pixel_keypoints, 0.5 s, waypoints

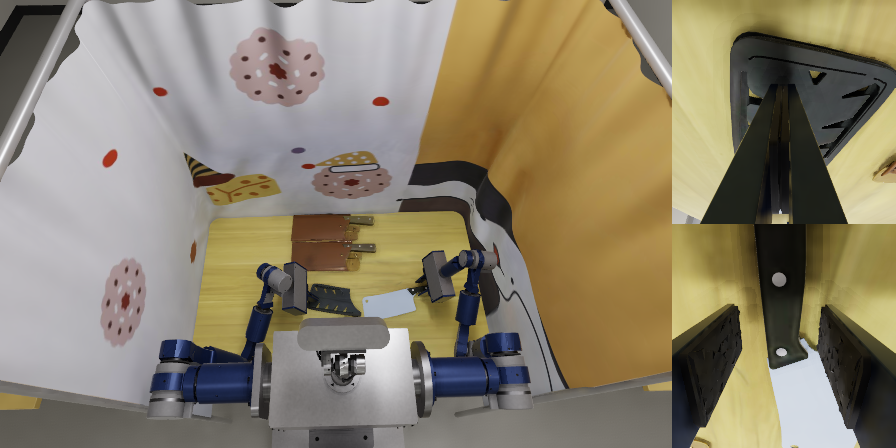R 305 228 1403, -23 42 88, 13 91 -40, 40. L -79 264 1378, 42 41 81, -3 -88 47, 0. Camera 1369, 1 -48 -88

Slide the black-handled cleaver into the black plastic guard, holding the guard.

R600581504583586502585605505 L461599501478609501478617501
